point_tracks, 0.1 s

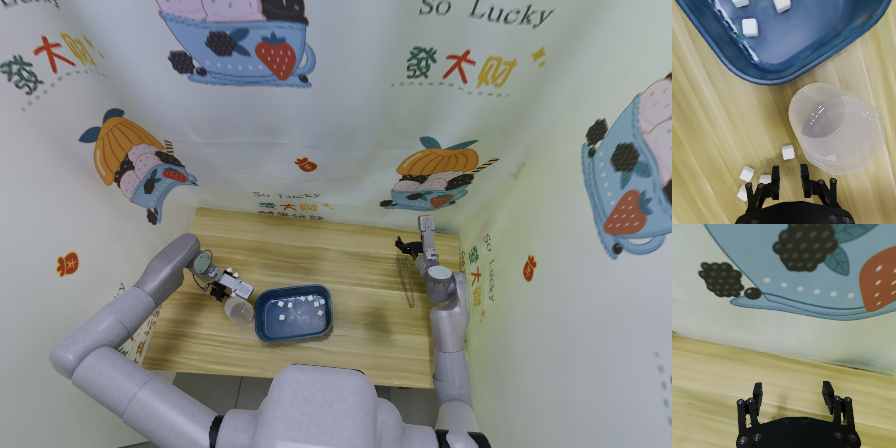R 246 51 1142, -9 -43 90, 99 -10 6, 70. L -357 218 1155, 13 50 86, -41 81 -41, 25. Camera 1181, 0 -46 -89
0: (422.8, 258.7, 1.034)
1: (397.7, 240.9, 1.139)
2: (424.7, 238.2, 1.144)
10: (212.6, 276.5, 1.052)
11: (224.5, 295.9, 1.145)
12: (231.9, 283.8, 1.164)

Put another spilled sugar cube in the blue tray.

10: (212.7, 277.0, 1.055)
11: (224.5, 296.5, 1.149)
12: (232.0, 284.0, 1.168)
